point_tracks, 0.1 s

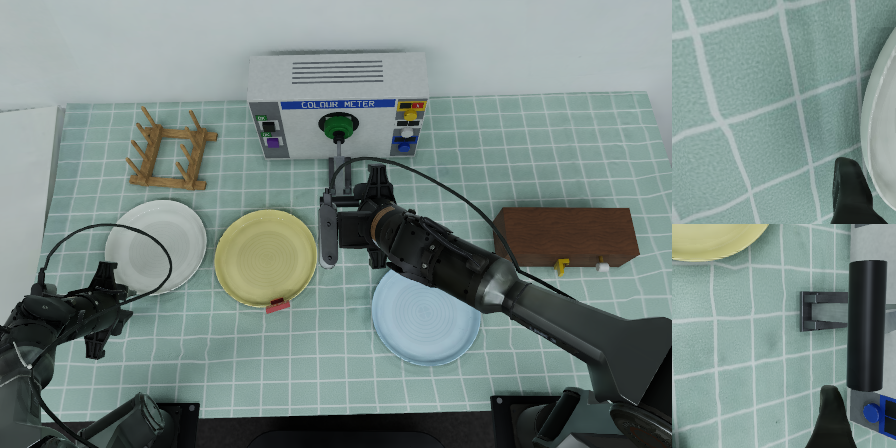R 38 -27 742, -24 -26 94, -1 -96 -27, 39. L -345 129 810, 9 2 100, 15 -99 0, 27. Camera 858, -2 -38 -92
0: (388.5, 226.9, 0.630)
1: (361.1, 224.7, 0.750)
2: (361.1, 186.5, 0.734)
10: (81.0, 315.1, 0.691)
11: (127.1, 288.5, 0.810)
12: (122.8, 317.0, 0.810)

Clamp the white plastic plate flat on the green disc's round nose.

0: (387.1, 227.5, 0.632)
1: (360.4, 225.9, 0.753)
2: (360.1, 187.1, 0.737)
10: (84.6, 312.7, 0.699)
11: (130.0, 285.7, 0.818)
12: (125.7, 314.4, 0.819)
